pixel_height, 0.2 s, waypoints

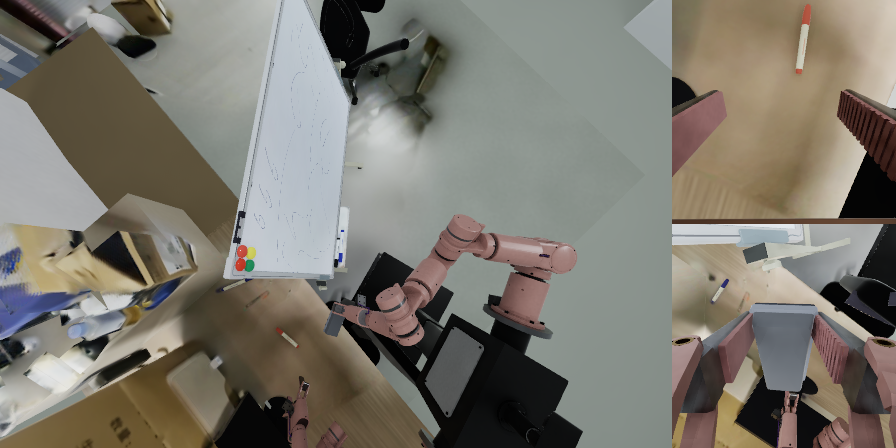R 15 788 -198, -40 91 -9, 88 35 -32, 46. L -170 995 -555, -23 96 17, 52 -2 86, 81. Camera 1224, -1 99 11, 100 1 0

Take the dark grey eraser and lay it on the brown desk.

R342309436500500500487 L295379249506518505500
